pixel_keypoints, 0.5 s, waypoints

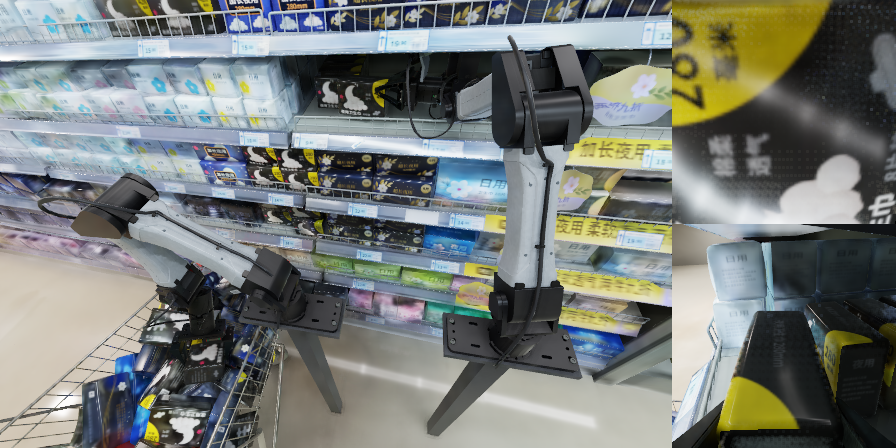R 117 -336 719, -91 -23 33, 39 -69 61, 47. L -337 347 765, -2 96 27, 97 -5 25, 97. Camera 404, -10 -67 -73

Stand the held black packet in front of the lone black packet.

R565298571518303580519298543 L367638500397692502346704500
